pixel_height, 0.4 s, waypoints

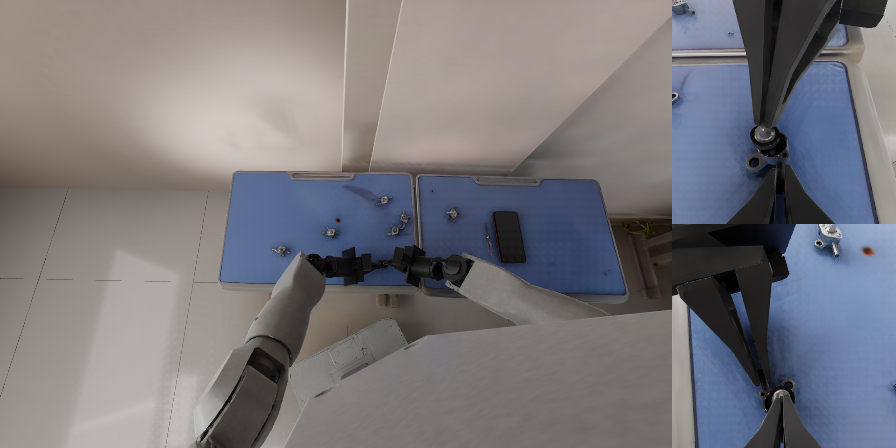R 158 943 223, -71 66 25, 26 -8 96, 2. L 119 968 217, 89 45 9, 6 9 -99, 5. Base. Head -26 70. Camera 975, 0 94 34, 100 0 0

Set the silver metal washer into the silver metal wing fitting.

R390264032500501502498 L375267007500500500498 B500500500
